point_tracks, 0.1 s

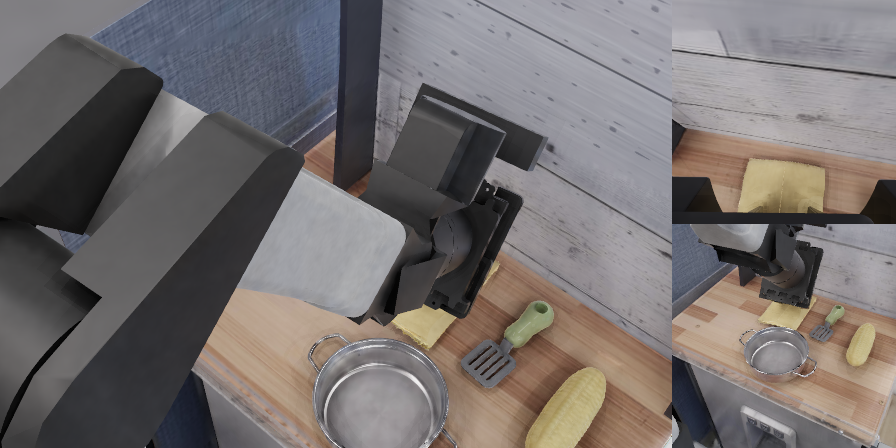R 86 41 727, 36 -7 93, 85 44 -29, 38. Camera 613, 0 -62 -78
0: (396.8, 295.3, 0.615)
1: (409.0, 258.0, 0.735)
2: (470.6, 289.8, 0.718)

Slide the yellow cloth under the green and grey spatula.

0: (426.7, 310.1, 0.610)
1: (438.2, 273.5, 0.730)
2: (500.7, 305.5, 0.711)
